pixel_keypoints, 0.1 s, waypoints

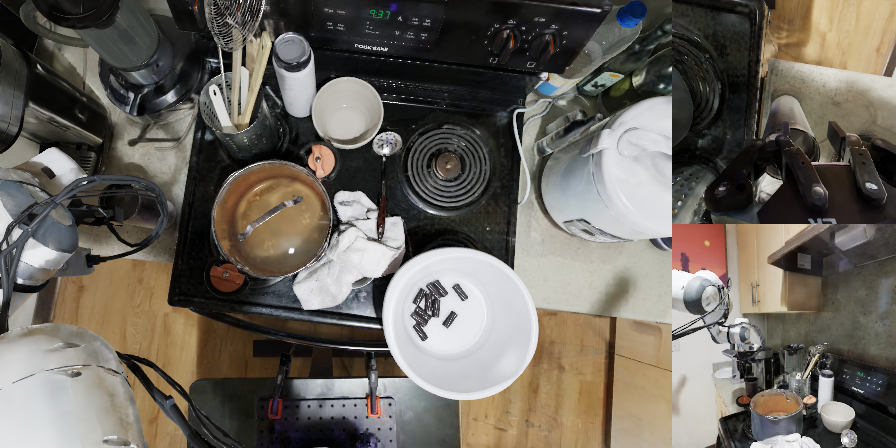R -433 -6 725, 0 11 99, -100 3 -1, 45. Camera 861, 1 -11 -99

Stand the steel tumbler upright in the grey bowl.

R219474463283488469251489469
